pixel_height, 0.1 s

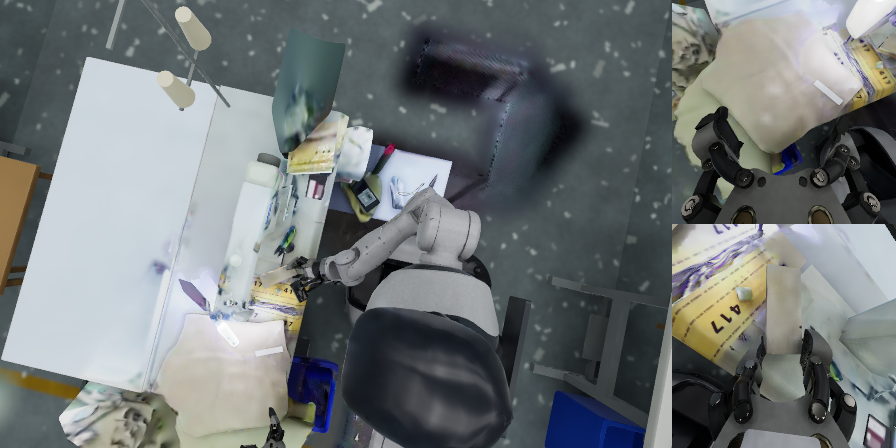R -160 1170 -105, -84 53 -10, -36 -41 84, 48. L -245 1025 -570, -65 60 46, 58 -1 82, 121. Camera 1221, 0 100 6, 100 0 0

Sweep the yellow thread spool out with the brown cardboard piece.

R292271048483507495456
